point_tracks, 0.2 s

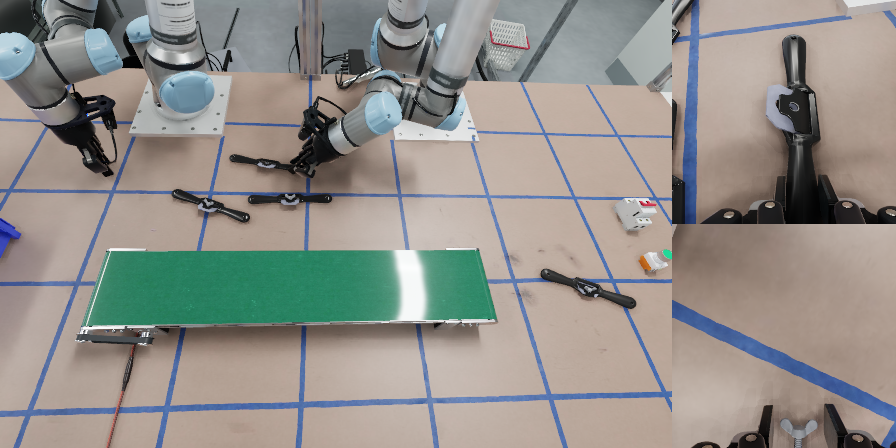R -580 -144 846, -6 50 86, 46 78 -42, 36. L -110 -153 877, -70 25 67, 18 -85 50, 25. Camera 706, 6 -50 -86
0: (78.2, 132.2, 0.742)
1: (105.2, 159.4, 0.857)
2: (108.9, 175.1, 0.834)
10: (325.2, 147.7, 0.796)
11: (296.4, 159.5, 0.888)
12: (292.2, 172.5, 0.866)

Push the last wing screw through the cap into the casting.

0: (78.2, 132.1, 0.742)
1: (106.3, 164.4, 0.850)
2: (107.6, 170.0, 0.841)
10: (325.2, 147.6, 0.796)
11: (295.2, 163.0, 0.882)
12: (293.4, 168.8, 0.872)
